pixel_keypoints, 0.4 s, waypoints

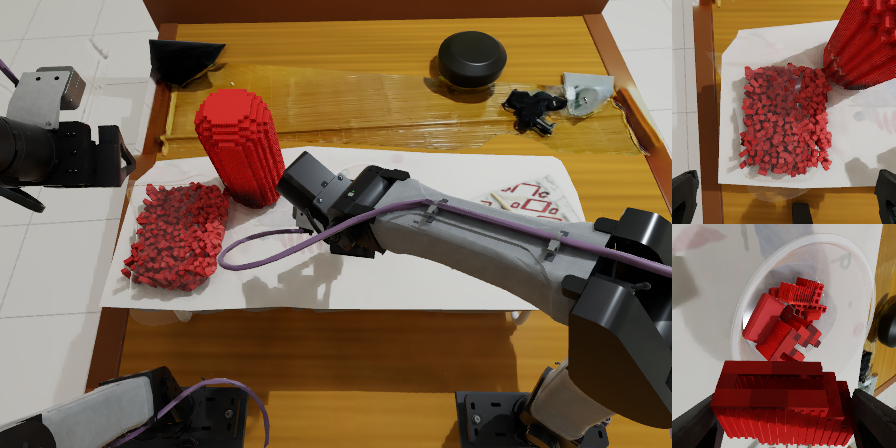R 38 -13 647, 12 -9 99, 10 -99 -10, 64. L -308 -74 487, 3 -3 100, 100 -2 -3, 90. Camera 700, -4 -44 -89

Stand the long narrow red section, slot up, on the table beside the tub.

R502564478479531475507478453
